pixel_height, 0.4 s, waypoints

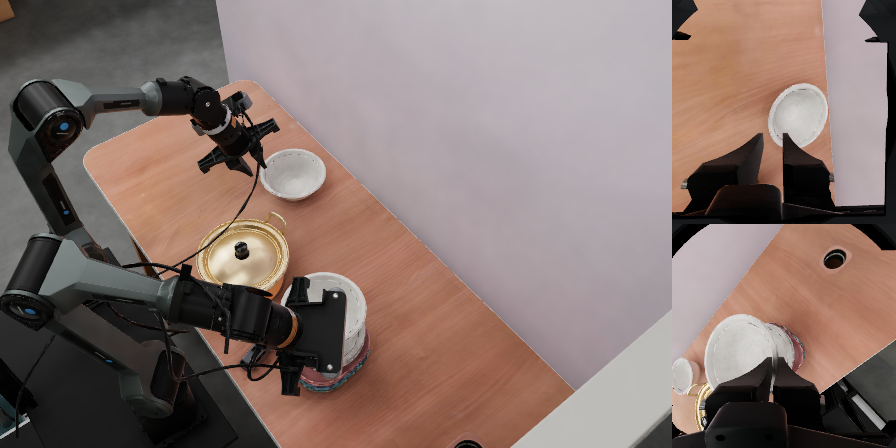R -34 921 479, 36 89 29, -8 34 -94, 8. L -165 986 902, 34 93 13, 87 -36 34, 25. Camera 1086, 0 79 61, 100 0 0

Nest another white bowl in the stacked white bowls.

R316345160501500500498 L254167088499498500501
